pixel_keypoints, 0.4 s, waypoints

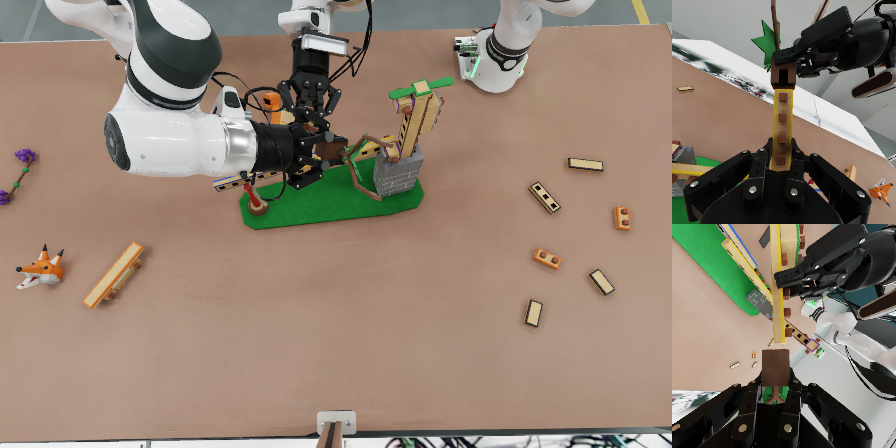R 3 -131 709, 78 -9 62, 16 -93 -33, 36. L -57 -194 825, -4 100 9, -91 0 -41, 31. Camera 1046, -2 -34 -94

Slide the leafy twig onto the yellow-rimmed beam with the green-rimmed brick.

R441389499499400490500383507 L475271500468359510477361494
